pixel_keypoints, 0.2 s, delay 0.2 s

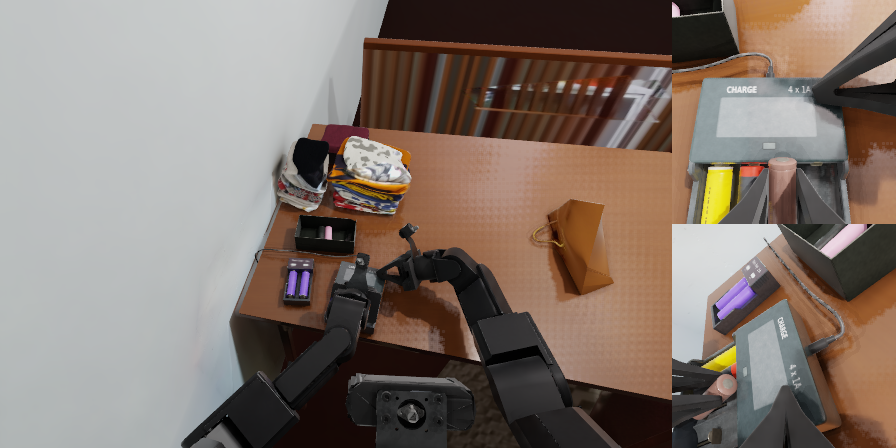R 108 117 972, -87 18 46, 41 -24 88, 0. L 55 157 934, 20 -7 98, 96 20 -18, 17. Camera 871, -1 -63 -77

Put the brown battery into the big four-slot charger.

R595576509546589510548584510 L520622504530614506521610503
